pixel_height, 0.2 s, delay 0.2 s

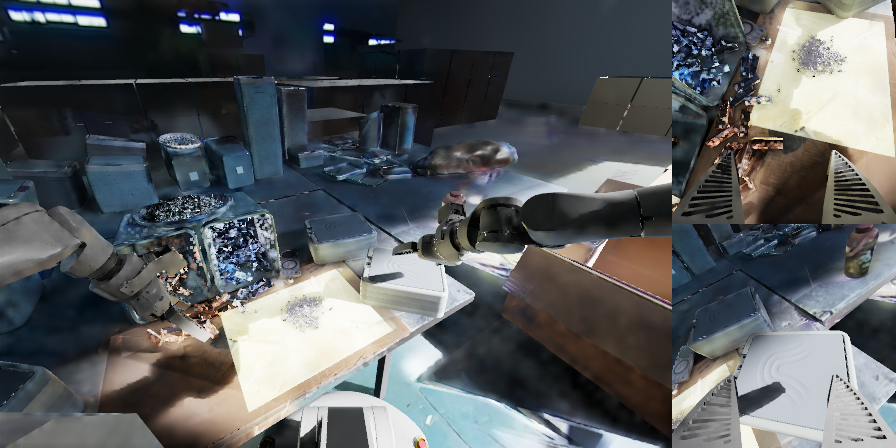R 228 467 619, -14 72 68, 97 23 -5, 119. L -346 537 457, 29 91 28, 70 0 -72, 119. Base. Camera 636, 0 50 87, 100 0 0

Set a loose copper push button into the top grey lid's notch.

R416257170500500500500 L195320099500500500499 B520503484
